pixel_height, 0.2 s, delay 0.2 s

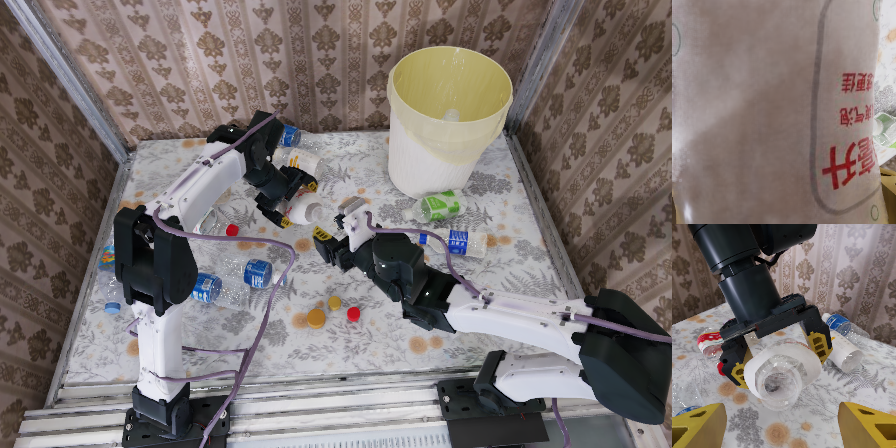R -18 618 403, -61 16 77, 78 -2 62, 56. L -95 714 510, 46 89 6, 60 -36 71, 73. Camera 860, -2 84 54, 100 2 0

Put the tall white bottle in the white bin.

R330218239501504505501 L300206146500500500461
